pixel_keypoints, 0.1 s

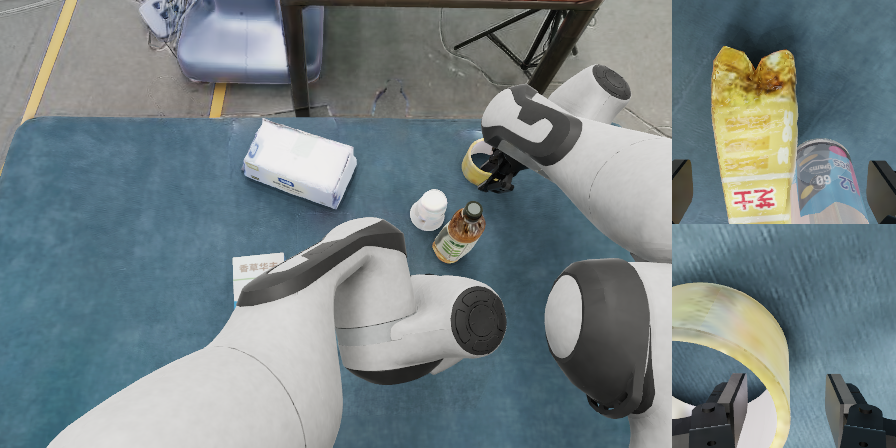R 321 -101 952, -25 33 91, -23 89 -38, 40. L 88 130 775, -18 10 98, -88 44 -20, 85. Camera 883, 0 -39 -92

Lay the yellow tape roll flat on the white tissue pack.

R684390506650423497648435513 L578619547529628541579587539
